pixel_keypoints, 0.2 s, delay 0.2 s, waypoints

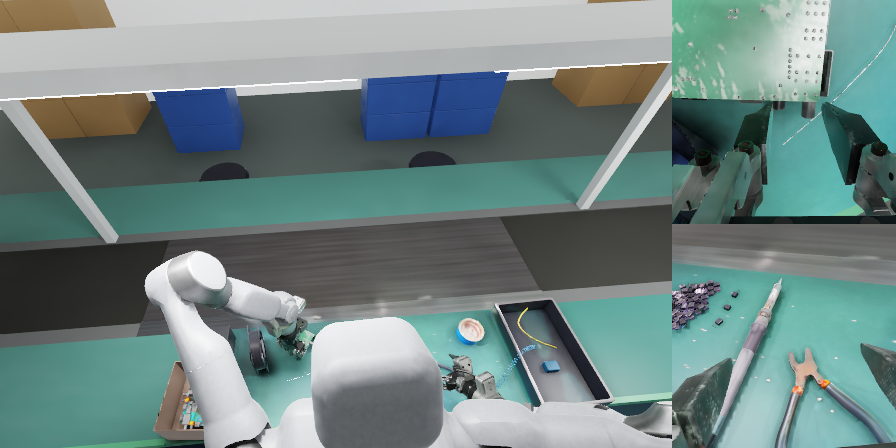R 327 438 1107, -32 -14 94, 91 -31 26, 87. L -136 451 1175, 7 72 69, 88 28 -39, 33. Camera 1228, -2 -69 -73

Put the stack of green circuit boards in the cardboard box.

R626735501586715500616692502 L453666480462694487457691476
